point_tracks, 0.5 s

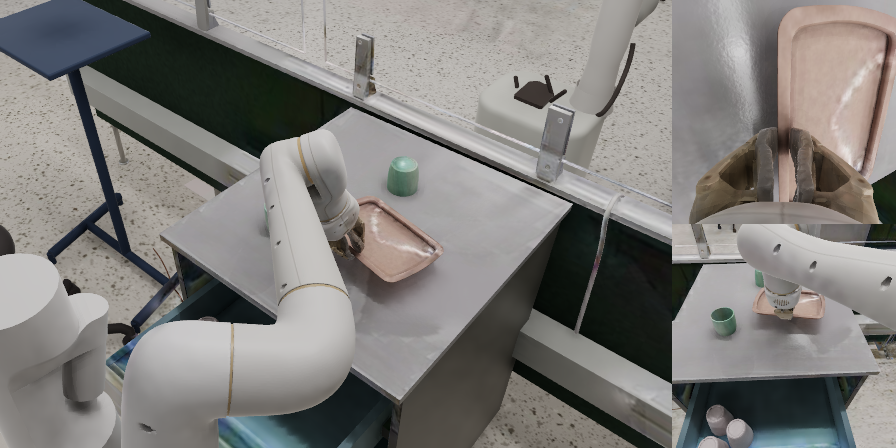R 30 48 1215, 29 52 80, 72 -67 18, 10. Camera 914, 0 -74 -67
0: (333.1, 215.7, 1.119)
1: (346.5, 255.6, 1.213)
2: (358.0, 244.7, 1.218)

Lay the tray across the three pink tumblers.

0: (332.9, 214.8, 1.115)
1: (348.6, 253.0, 1.210)
2: (356.3, 245.6, 1.213)
